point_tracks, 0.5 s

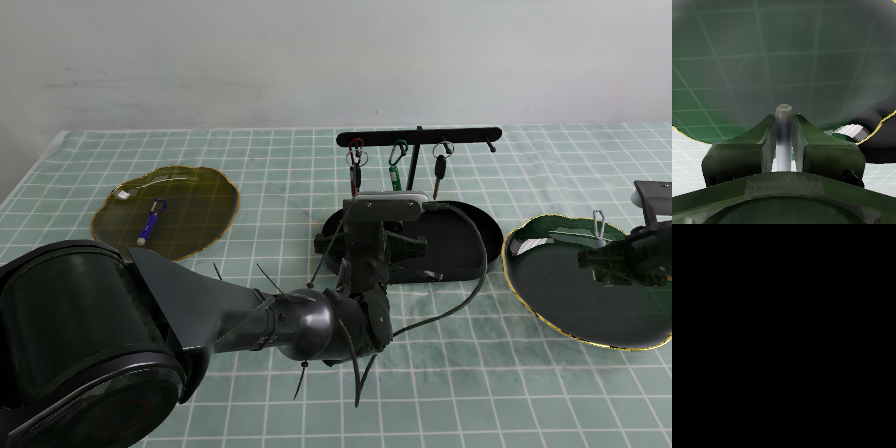R 367 63 558, 1 29 96, -100 -3 2, 13. L 56 -9 595, 18 -51 84, -98 -2 20, 33. Camera 527, -1 -70 -71
0: (676.7, 250.3, 0.443)
1: (619.9, 271.0, 0.557)
2: (595.4, 270.2, 0.558)
10: (365.2, 267.3, 0.494)
11: (356.9, 217.1, 0.600)
12: (393.7, 217.8, 0.590)

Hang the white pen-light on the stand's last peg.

0: (653.6, 252.4, 0.430)
1: (592.5, 248.6, 0.550)
2: (577.4, 247.7, 0.550)
10: (302.7, 248.1, 0.484)
11: (312.1, 217.3, 0.601)
12: (348.1, 218.9, 0.587)
